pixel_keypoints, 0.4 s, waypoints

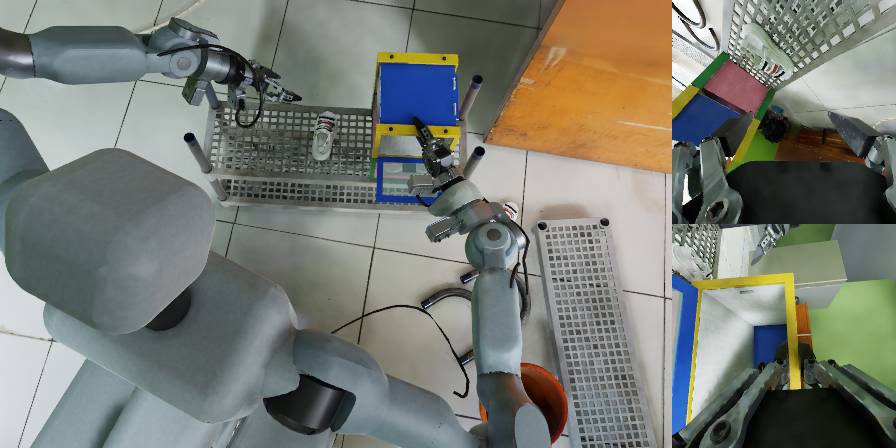R 162 -206 1136, -43 -86 27, 0 -30 -95, 10. L -104 -310 1277, 69 6 72, -54 -63 56, 99. Camera 1521, 0 -29 -96

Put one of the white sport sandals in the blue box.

R608423503577357508580343498 L413278500441279501469319498
